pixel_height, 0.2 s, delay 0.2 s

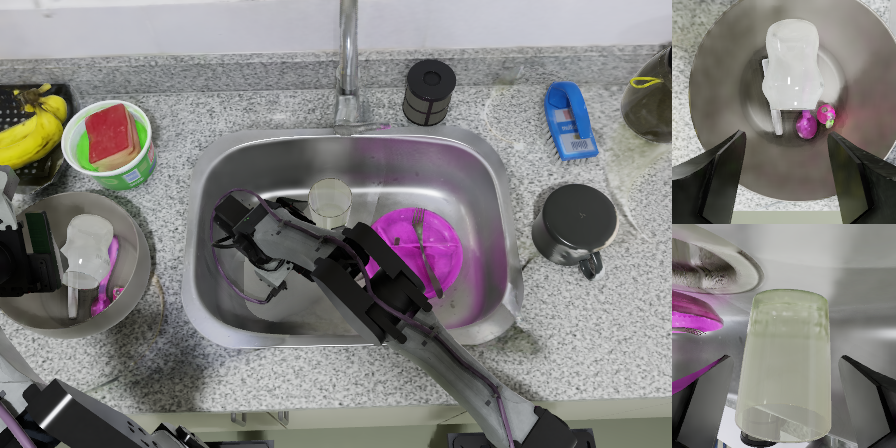R -28 963 438, 41 80 44, -79 7 60, 86. L -407 703 259, -1 76 65, 100 0 2, 67. Camera 1024, 0 91 41, 100 0 0

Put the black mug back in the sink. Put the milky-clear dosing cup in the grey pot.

R316216141504510510501 L035261320500500500499
